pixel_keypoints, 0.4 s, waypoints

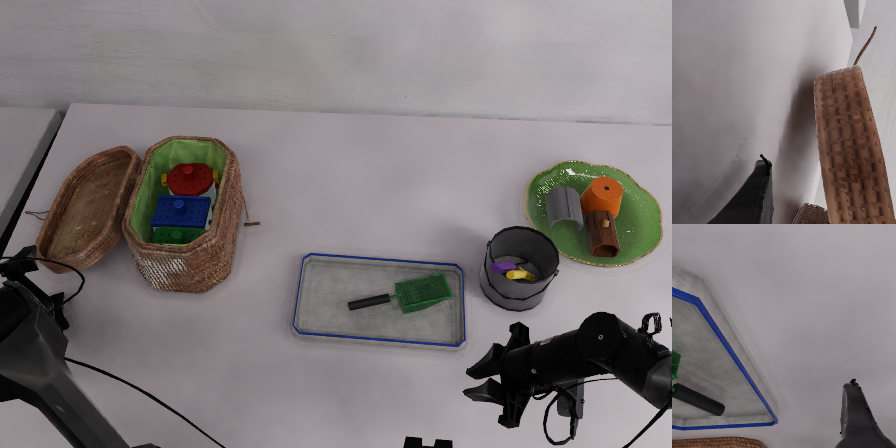R 197 224 909, -55 39 74, -26 76 -59, 28. L -483 86 1069, -17 -54 82, -16 -81 -56, 97. Camera 957, 0 -62 -78

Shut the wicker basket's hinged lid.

R707710500642714501638764499 L196641509196525507226611509
